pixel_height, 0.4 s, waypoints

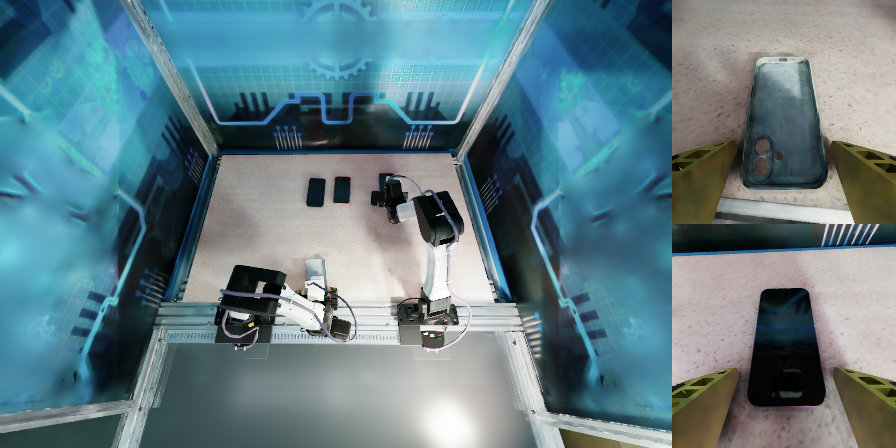R 216 960 687, 3 63 78, 100 0 -4, 93. L -74 960 272, -6 66 75, 100 0 7, 89. Camera 972, -1 87 50, 100 1 0

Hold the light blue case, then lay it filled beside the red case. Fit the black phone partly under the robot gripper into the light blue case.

R388200000493500499458 L316293002494497500458
